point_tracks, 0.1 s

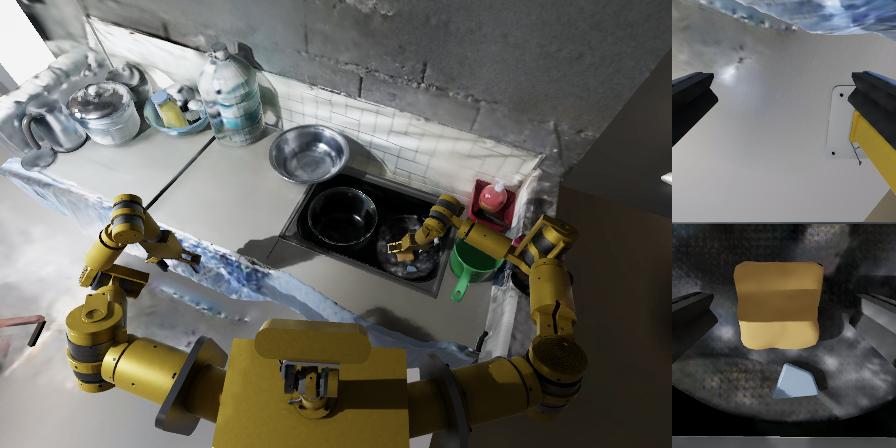R 260 101 1424, -4 25 97, 100 -6 5, 91. L -489 149 1232, 1 52 85, 100 4 -4, 91. Camera 1330, 1 -54 -84
0: (413.5, 245.1, 1.307)
1: (391.3, 252.3, 1.421)
2: (420.8, 250.3, 1.427)
10: (168.9, 253.5, 1.129)
11: (200.3, 271.4, 1.229)
12: (166.4, 269.8, 1.234)

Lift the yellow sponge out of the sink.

0: (413.3, 245.2, 1.307)
1: (396.4, 251.9, 1.422)
2: (415.6, 250.5, 1.425)
10: (168.9, 253.5, 1.129)
11: (200.3, 271.4, 1.229)
12: (166.3, 269.8, 1.234)
